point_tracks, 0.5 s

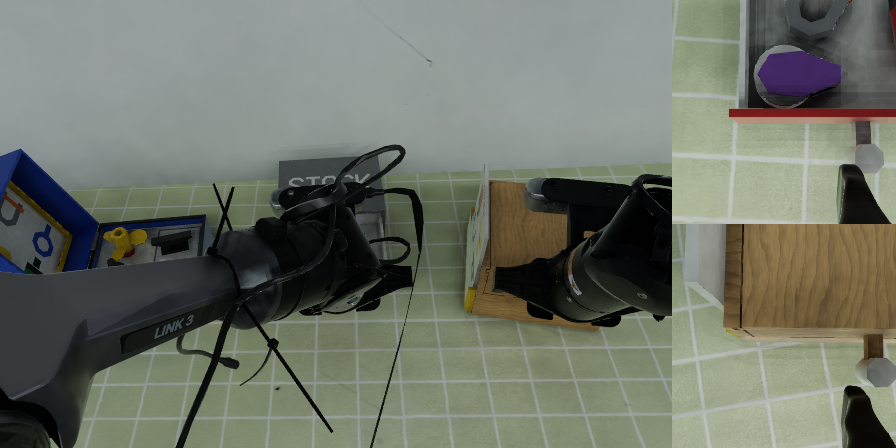R 222 76 566, 11 28 95, 98 11 -14, 28. L 3 72 612, 3 23 97, 100 -7 -1, 30. Camera 581, -4 -67 -74
0: (597.4, 277.4, 0.452)
1: (532.9, 296.8, 0.570)
2: (582.4, 303.0, 0.563)
10: (335.2, 274.1, 0.495)
11: (361.3, 288.6, 0.611)
12: (315.4, 291.8, 0.612)

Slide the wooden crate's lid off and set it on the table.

0: (597.4, 277.3, 0.452)
1: (532.6, 296.7, 0.570)
2: (583.0, 303.0, 0.563)
10: (358.0, 250.7, 0.493)
11: (388.1, 258.6, 0.609)
12: (342.3, 255.9, 0.615)
